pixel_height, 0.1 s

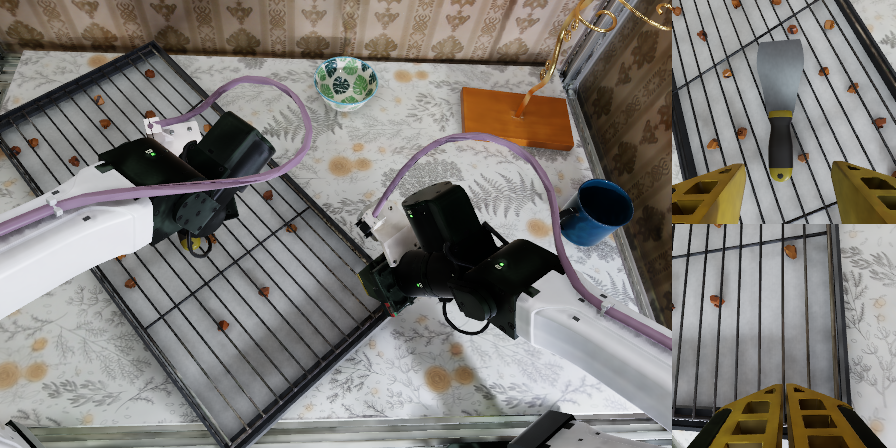R 91 619 259, -48 82 31, 73 17 67, 0. L -160 570 342, -28 79 55, 93 8 37, 50. Camera 727, 6 88 48, 100 -7 0

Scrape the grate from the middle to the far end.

R374275117498500499500 L178200167497499502501
